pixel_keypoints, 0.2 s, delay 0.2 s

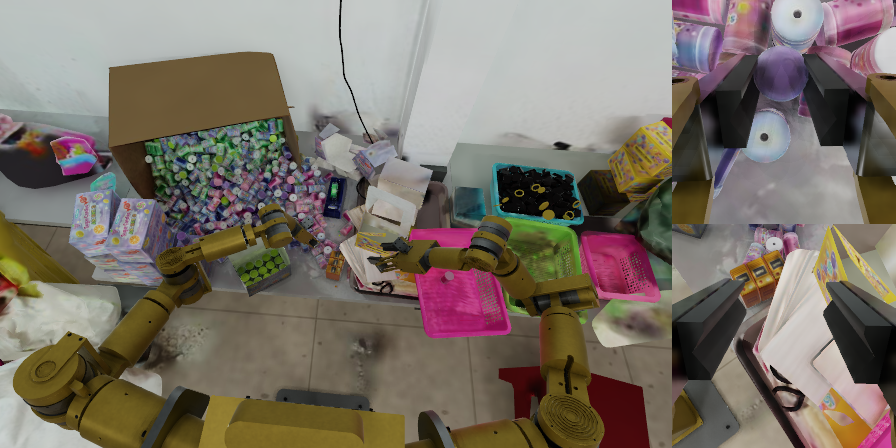R 125 87 1091, -46 3 89, 68 -64 37, 46. L -83 59 1341, 25 24 94, 70 62 -34, 25. Camera 1243, 2 -49 -87

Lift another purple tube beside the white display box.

R564547499531556497548531500 L466513500479527503475521497
